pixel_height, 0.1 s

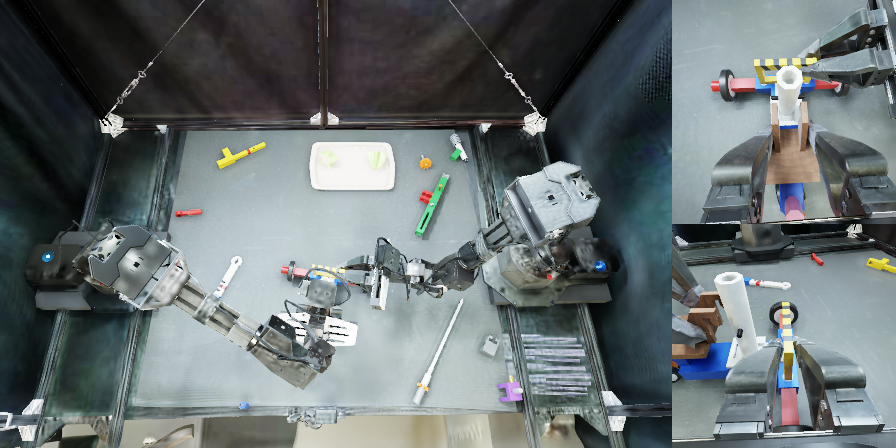R 24 897 292, -95 25 16, 16 1 99, 8. L -15 880 213, 10 72 69, 99 0 -15, 31. Camera 974, 1 91 42, 100 -2 0

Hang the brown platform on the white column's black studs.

R340272078500500500492 L322304094502500501469
